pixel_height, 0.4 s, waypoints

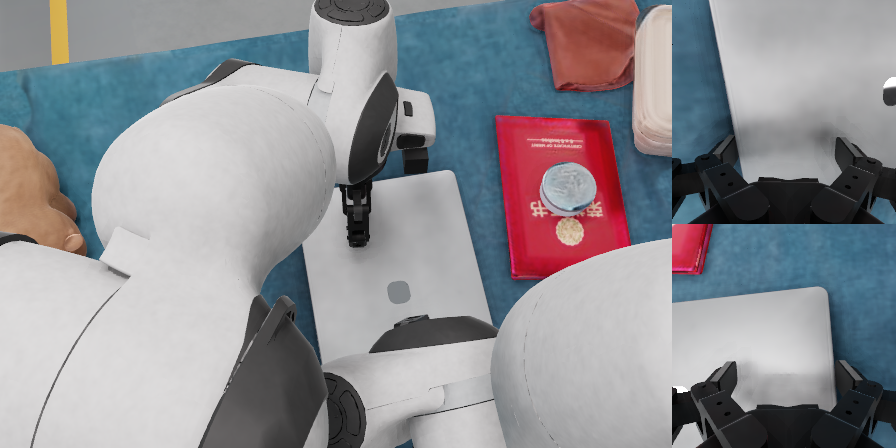R 120 878 139, 39 89 23, 15 19 -97, 85. L 25 882 351, 3 97 -23, 4 -24 -97, 85. Camera 905, 0 94 35, 100 0 0

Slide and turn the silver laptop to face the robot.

R437352029497477520500 L321221025499474499500
